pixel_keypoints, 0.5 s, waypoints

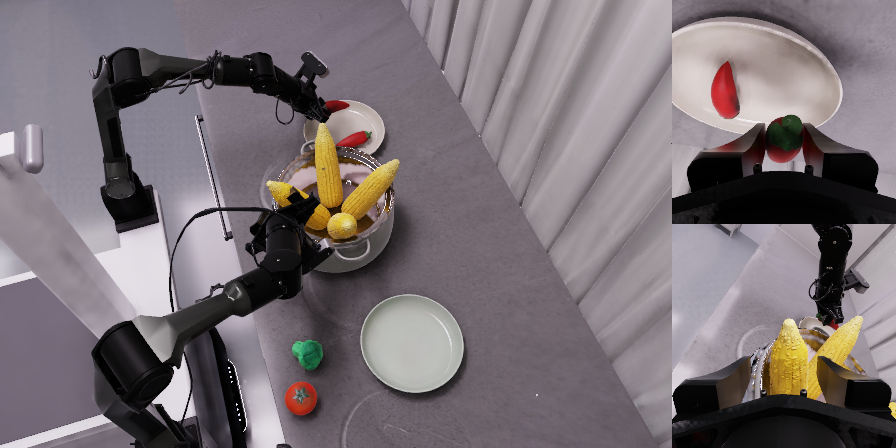R -104 -36 1081, -11 -52 85, 77 -58 -26, 66. L -34 -270 1344, 53 16 83, -57 -66 49, 31. Camera 1073, 0 -54 -84

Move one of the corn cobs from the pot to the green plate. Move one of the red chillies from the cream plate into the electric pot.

R447509537427478531462437530 L455303500484327494487334506
